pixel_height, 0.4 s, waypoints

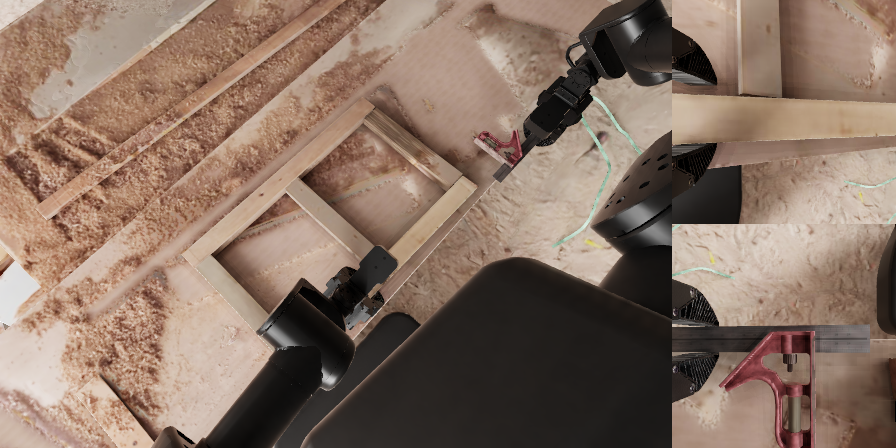R 447 898 523, 0 100 0, -72 0 69, 23. L 56 922 188, 29 88 38, 72 6 -69, 51. Camera 940, 0 94 33, 100 0 0

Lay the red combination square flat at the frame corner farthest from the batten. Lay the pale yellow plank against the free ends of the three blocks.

R536136041500500500477 L363286019500500501499
